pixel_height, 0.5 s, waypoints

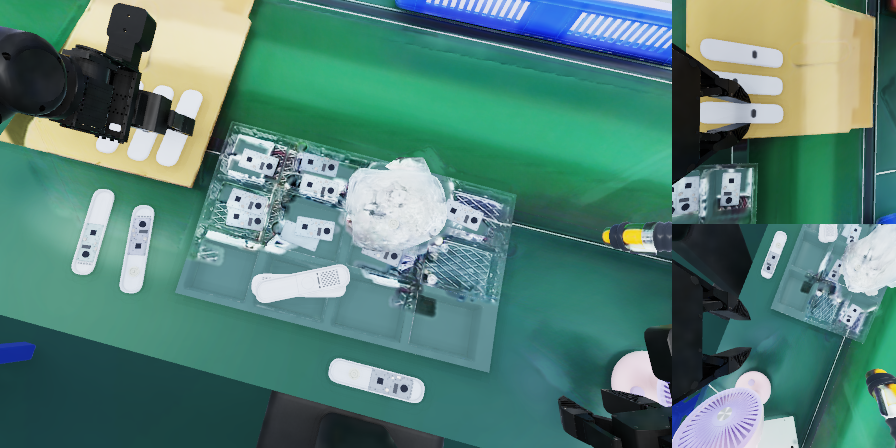R 323 558 -78, -2 98 17, 99 0 13, 49. L -273 649 365, 9 94 33, 97 -1 -26, 36. Camera 692, 1 96 27, 100 -1 0

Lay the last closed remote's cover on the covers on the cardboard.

R588405134500498500501 L177127036500500500512
